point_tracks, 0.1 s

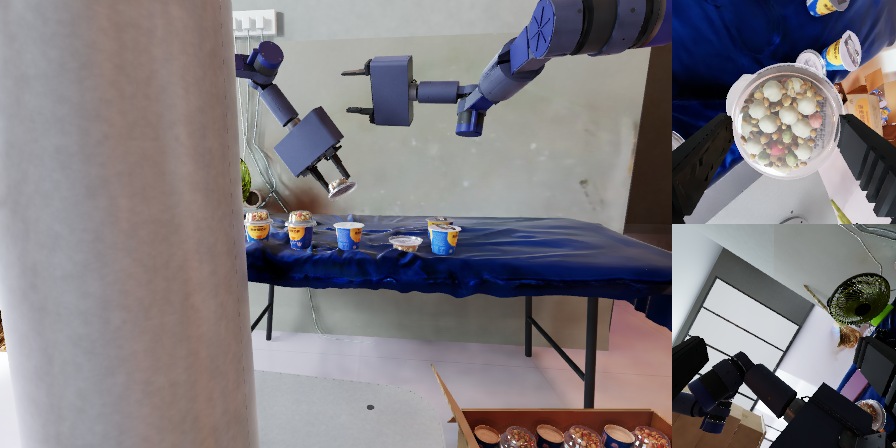R 33 -316 873, -91 -14 38, 15 76 64, 82. L 0 -100 833, 61 79 10, 67 -44 -60, 53. Camera 217, 0 -98 -18
0: (398.8, 92.4, 0.827)
1: (347.1, 70.7, 0.841)
2: (352.5, 112.5, 0.905)
10: (303.9, 138.0, 0.821)
11: (347.0, 172.2, 0.811)
12: (325.7, 188.4, 0.855)

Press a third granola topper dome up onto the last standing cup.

0: (398.9, 92.4, 0.827)
1: (347.1, 70.6, 0.841)
2: (352.5, 112.6, 0.906)
10: (312.6, 145.7, 0.804)
11: (347.3, 190.1, 0.798)
12: (328.6, 197.1, 0.852)
